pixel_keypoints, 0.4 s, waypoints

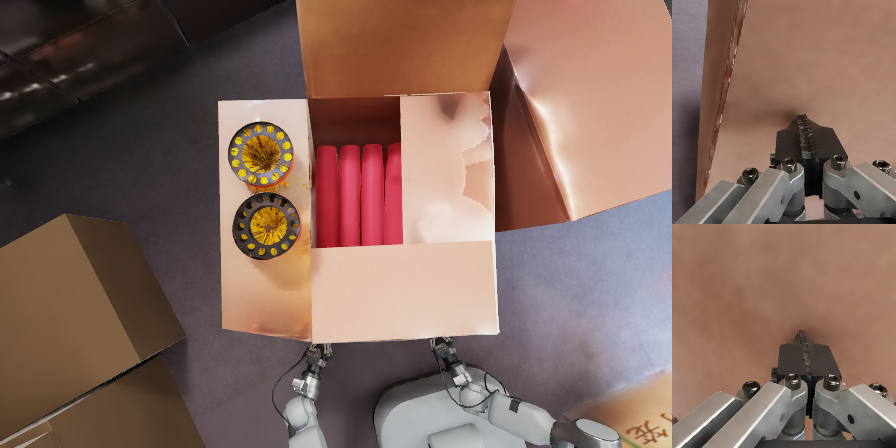R 341 349 1378, -39 -81 44, 81 -53 -27, 0. L -24 359 1322, 31 -79 52, 91 10 -39, 0. Camera 1794, 0 -8 -100

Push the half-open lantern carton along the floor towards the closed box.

R608688508589644508594640508 L481702506495653506490652506
